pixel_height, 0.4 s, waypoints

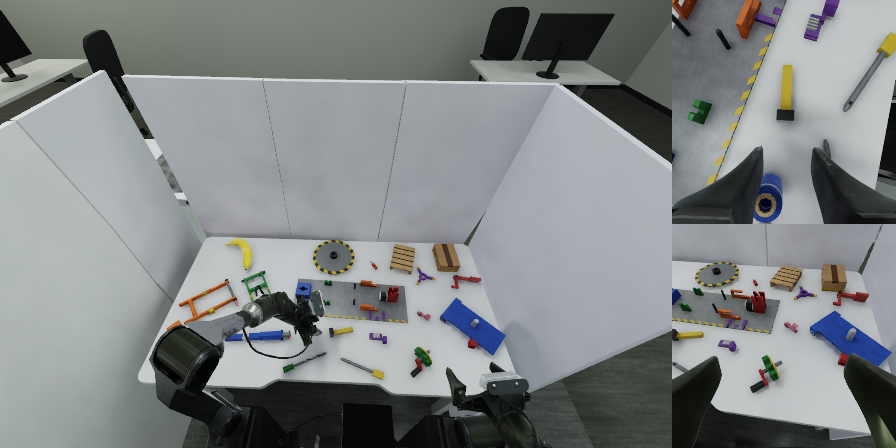R 316 699 181, -9 52 85, 99 0 11, 100. L -64 847 349, 45 88 11, 24 0 -97, 38. Camera 944, 0 73 68, 100 0 0

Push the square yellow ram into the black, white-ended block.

L321328077500506501499
